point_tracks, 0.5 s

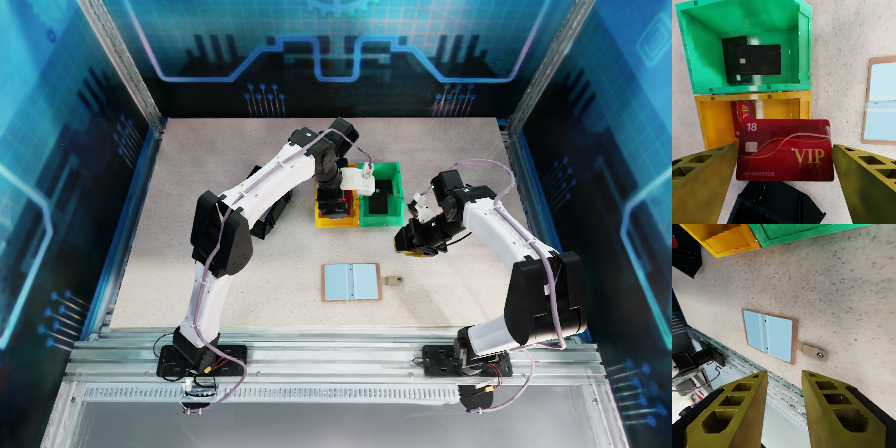R 161 63 923, -56 44 70, 83 23 51, 29. L 10 -70 965, 25 33 91, -2 94 -34, 84. Camera 942, 1 -50 -87
0: (440.6, 228.7, 0.839)
1: (395.5, 248.3, 0.910)
2: (410.6, 252.4, 0.936)
10: (327.0, 174.4, 0.857)
11: (339.9, 215.4, 0.948)
12: (340.4, 177.4, 0.983)

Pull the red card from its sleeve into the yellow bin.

0: (441.3, 226.9, 0.833)
1: (395.8, 247.2, 0.904)
2: (411.2, 251.3, 0.929)
10: (328.3, 162.9, 0.924)
11: (336.1, 202.1, 1.017)
12: (337.3, 169.1, 1.052)
